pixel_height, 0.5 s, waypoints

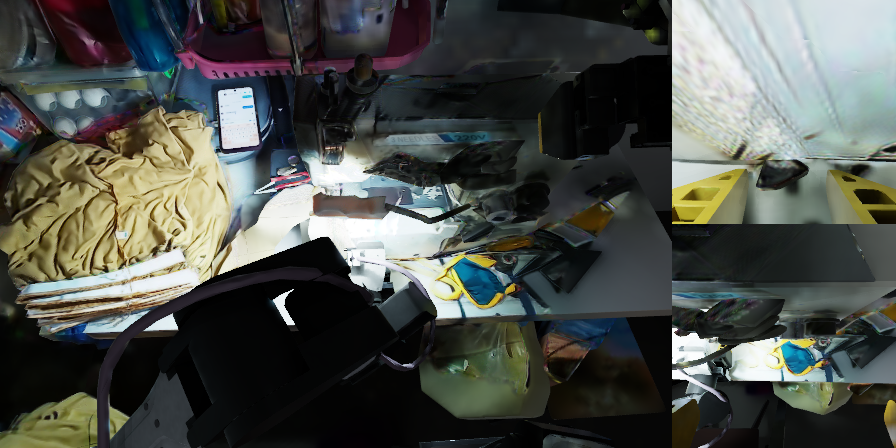R 256 253 243, -3 88 48, 100 0 7, 94. L 57 637 269, -5 51 86, 100 1 6, 40. Camera 649, 2 87 50, 100 -3 0

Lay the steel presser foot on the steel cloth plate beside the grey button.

R610133396500500500500 L357267012500500500499
